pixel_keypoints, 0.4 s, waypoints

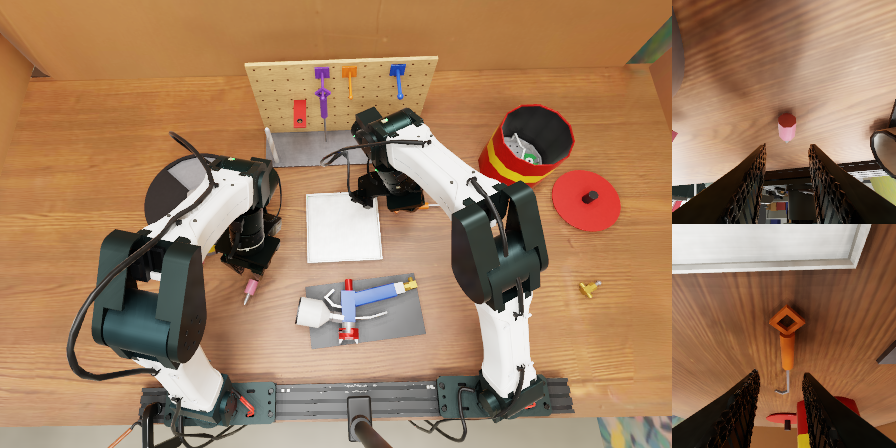R 158 -51 808, 37 32 87, -4 -93 36, 37. L -169 95 759, -11 67 73, 95 29 -12, 36. Camera 801, -1 -34 -94

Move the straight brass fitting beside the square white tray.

R559427502574483501571442503 L412512500429579500401564500
